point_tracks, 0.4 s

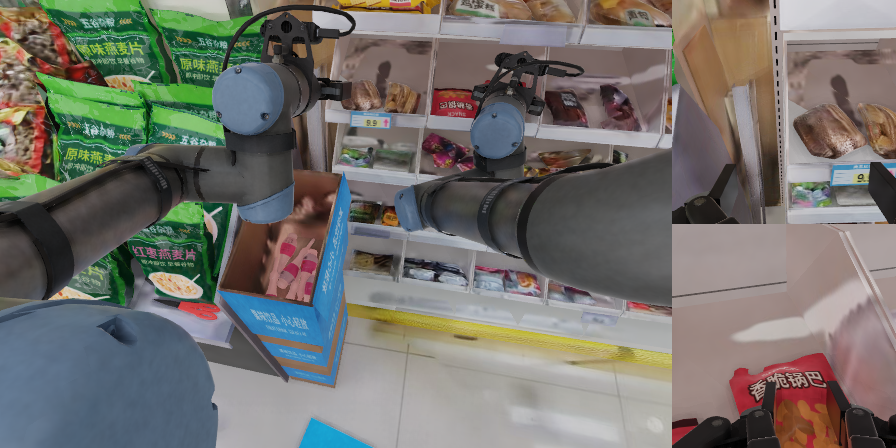R 370 -281 834, 42 -47 78, 90 33 -28, 35. L -37 -253 715, 21 -38 90, 98 14 -17, 87. Camera 609, -6 -53 -84
0: (505.5, 105.0, 0.741)
1: (496.9, 88.5, 0.842)
2: (523.6, 94.8, 0.826)
10: (295.8, 89.4, 0.607)
11: (344.3, 87.3, 0.706)
12: (287.6, 82.6, 0.724)

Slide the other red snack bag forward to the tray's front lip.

0: (509.8, 108.8, 0.723)
1: (499.0, 97.8, 0.831)
2: (525.8, 104.4, 0.815)
10: (295.9, 89.3, 0.607)
11: (344.4, 87.2, 0.706)
12: (287.4, 82.6, 0.724)
